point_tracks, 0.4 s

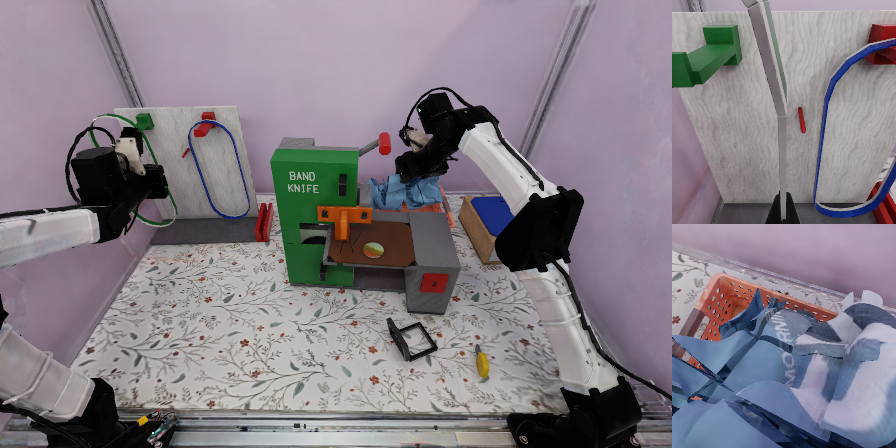R 196 -127 844, -21 26 94, 93 -25 28, 74. L -416 -127 744, -2 -52 85, 100 -2 2, 2. Camera 647, -1 -77 -64
0: (433.2, 154.6, 0.731)
1: (394.8, 179.5, 0.830)
2: (425.7, 172.2, 0.857)
10: (129.9, 191.8, 0.642)
11: (161.8, 169.2, 0.745)
12: (152.2, 169.4, 0.744)

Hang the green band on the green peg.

0: (433.2, 154.5, 0.730)
1: (394.7, 179.5, 0.830)
2: (425.8, 172.2, 0.857)
10: (141.1, 182.2, 0.681)
11: (169.5, 163.2, 0.785)
12: (161.2, 163.4, 0.784)
